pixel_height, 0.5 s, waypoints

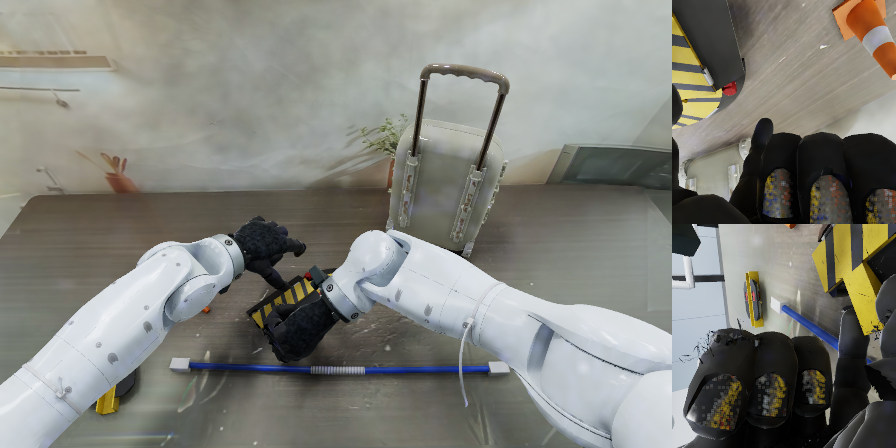R -109 662 333, -28 89 36, 76 -2 65, 13, tips 16 -150 194, 13 -164 185, 3 -134 103, 12 -132 88, 23 -131 82. L -120 623 449, 25 97 -6, 26 -1 97, 62, tips -56 124 191, -47 196 187, -32 128 99, -19 132 92, -5 139 85. Camera 700, -2 74 67, 100 2 0

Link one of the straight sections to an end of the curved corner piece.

R285335027500500500487t500500500i500500500 L281269077500500500502t500500500i500500500
